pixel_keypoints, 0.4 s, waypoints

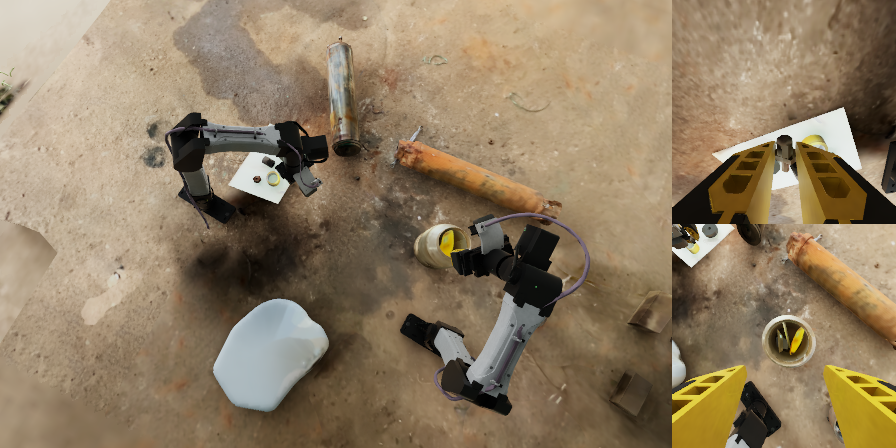R 337 60 858, -21 -24 95, 94 -32 12, 76. L -129 -155 1126, -4 25 97, -77 61 -19, 18. Camera 1139, 0 -24 -97

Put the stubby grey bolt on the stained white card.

R668562488618545491656525488 L433355520437386520441381516
